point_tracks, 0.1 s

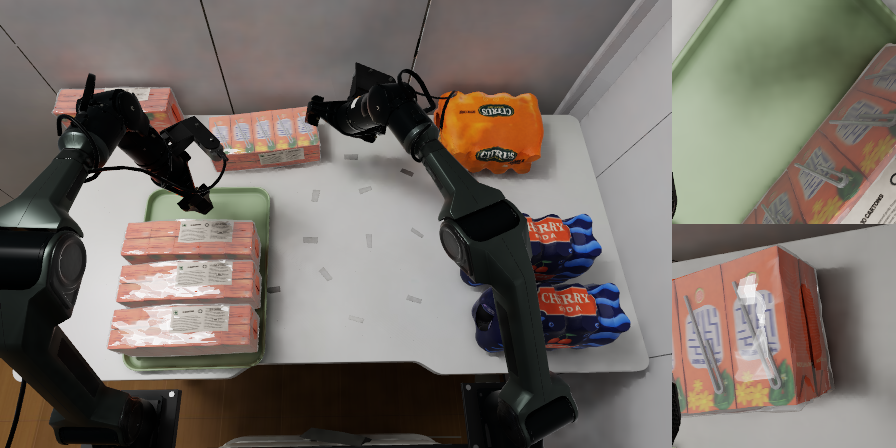R -9 -205 894, -45 -6 89, 87 17 46, 100. L -265 -60 804, 21 41 89, 66 61 -44, 99. Camera 862, 2 -40 -92
0: (361.4, 114.0, 0.787)
1: (305.4, 115.5, 0.867)
2: (356.7, 131.6, 0.921)
10: (154.7, 155.2, 0.698)
11: (209.4, 210.5, 0.778)
12: (176.2, 173.1, 0.830)

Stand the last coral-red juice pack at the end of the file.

0: (345.7, 121.6, 0.820)
1: (291.0, 122.2, 0.894)
2: (340.5, 135.5, 0.954)
10: (150.0, 148.9, 0.708)
11: (211.8, 198.3, 0.787)
12: (173.7, 169.2, 0.841)
